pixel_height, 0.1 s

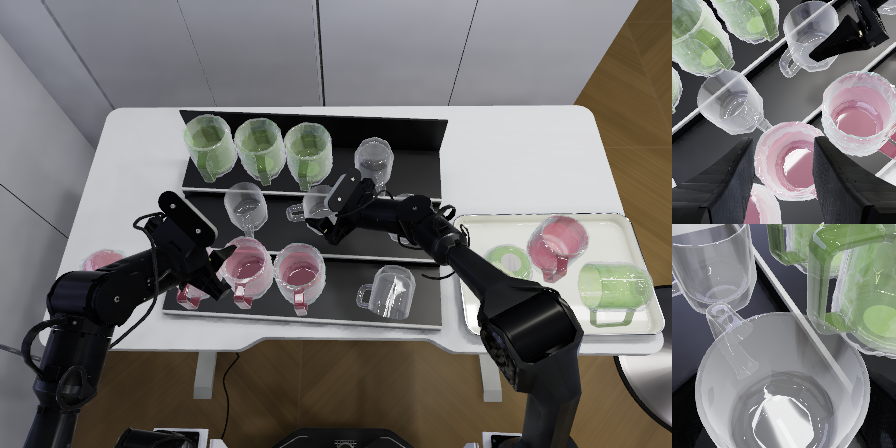R -42 766 438, -73 53 43, 51 0 86, 75. L -190 617 291, 34 71 62, 72 22 -66, 33. Camera 881, -2 89 46, 100 2 0

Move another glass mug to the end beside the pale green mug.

R322195158502500502459 L219243264500500500499
